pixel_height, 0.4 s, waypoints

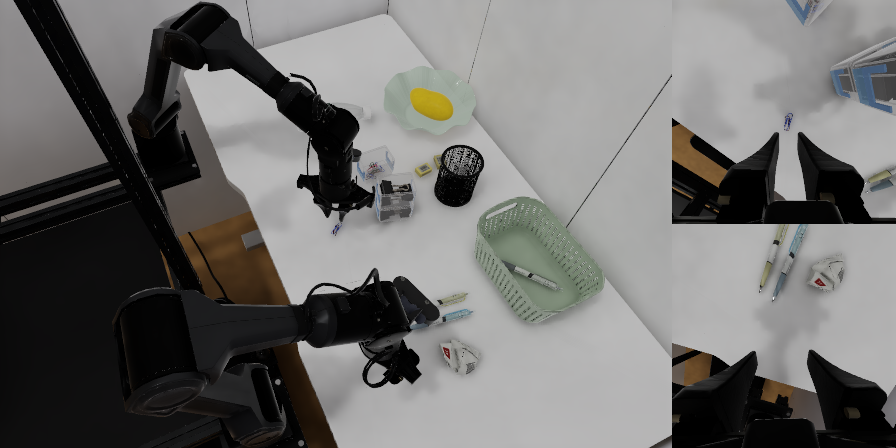R 67 775 267, 9 99 15, 66 5 -75, 64. L -5 819 559, 0 100 0, 95 0 -33, 22. Camera 883, -1 84 54, 100 1 0

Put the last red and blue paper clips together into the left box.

R382350108500500500501 L336227010513519495501
